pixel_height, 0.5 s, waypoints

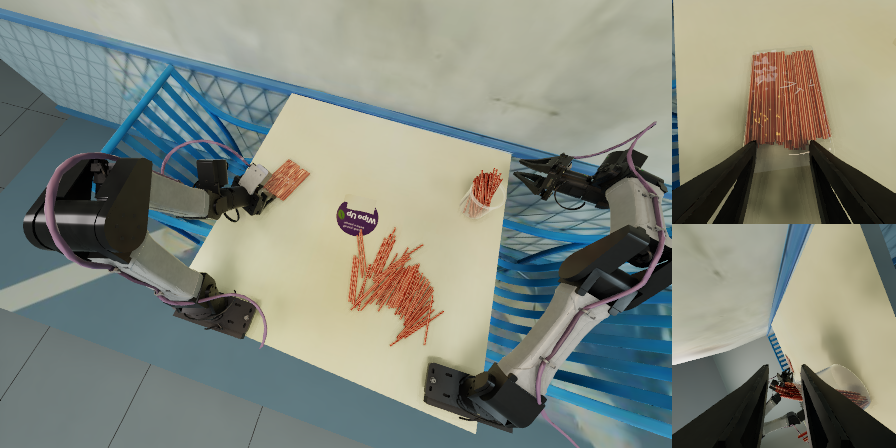R 507 590 403, -68 36 64, 7 90 -44, 32. L -211 681 380, 48 70 53, 74 1 -67, 51. Camera 699, 0 93 38, 100 0 0

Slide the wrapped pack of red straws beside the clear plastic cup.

R522168109500500500499 L281184005493554500499
